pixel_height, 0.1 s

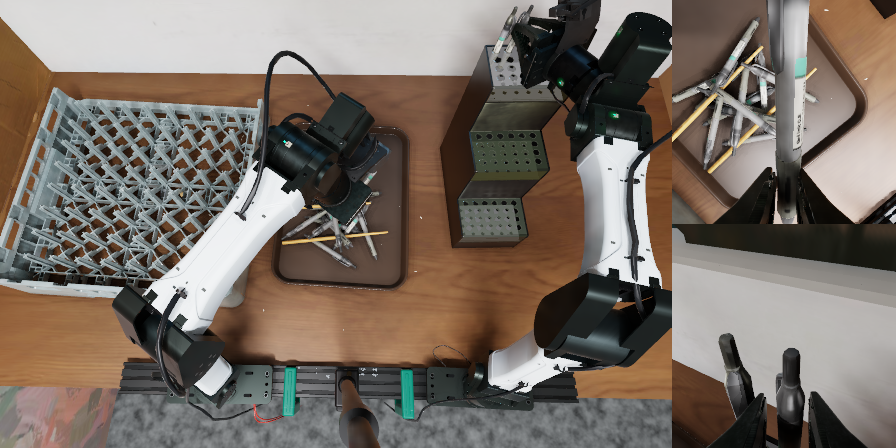R 285 512 507, -44 19 88, 90 1 45, 19. L 15 648 274, 27 95 17, 73 -9 -68, 10. Camera 906, -1 94 34, 100 1 0

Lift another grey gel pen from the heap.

R531045401502500500499 L348200257500500500490
